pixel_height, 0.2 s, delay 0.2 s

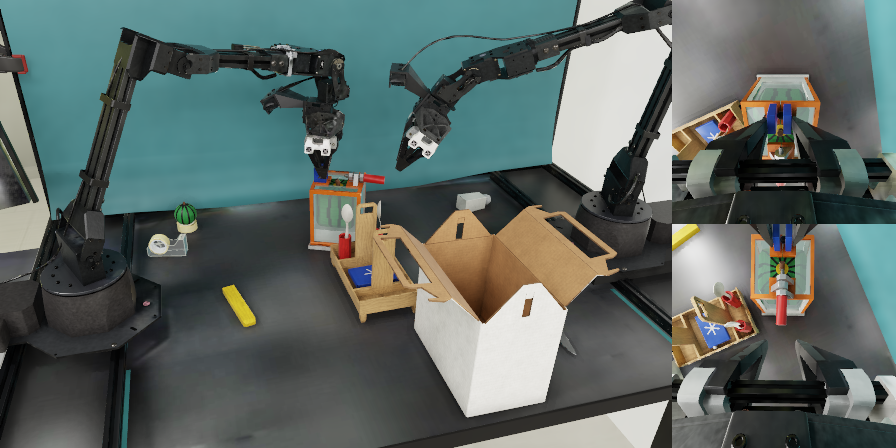R 123 444 1027, -55 83 9, 15 -1 99, 32. L -24 474 1049, -6 100 -1, 15 2 99, 26. Camera 627, 0 49 87, 100 0 0

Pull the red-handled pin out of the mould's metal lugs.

R400160183500500500501 L328170153502501497474
